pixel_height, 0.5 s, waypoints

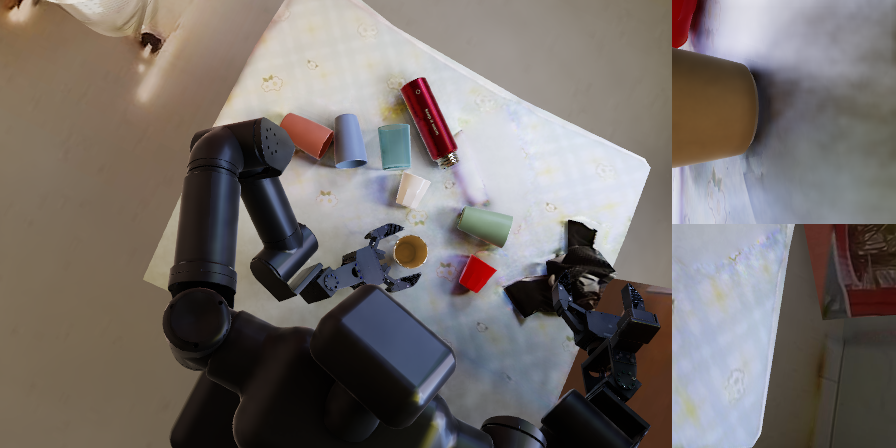R 482 1156 -11, 15 59 79, 98 3 -21, 82. L 162 1312 29, 79 55 28, -34 1 94, 63. Camera 1366, 0 100 7, 100 0 0

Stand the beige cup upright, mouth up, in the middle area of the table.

R594270210500500500499 L411251057500500500519
